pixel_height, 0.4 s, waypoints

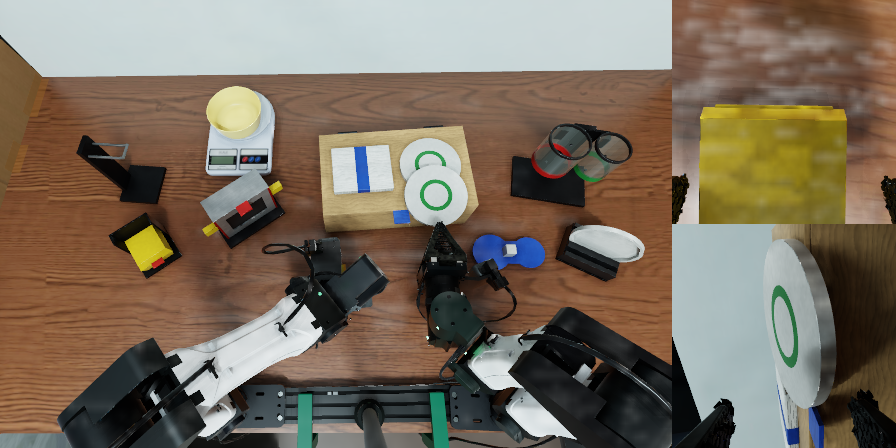R 165 677 228, 4 15 99, 0 99 -15, 49. L -28 754 158, -1 90 43, 99 -4 10, 89. Camera 799, -3 94 35, 100 3 0

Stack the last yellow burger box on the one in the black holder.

R437235122500500500501 L329288021496500504501
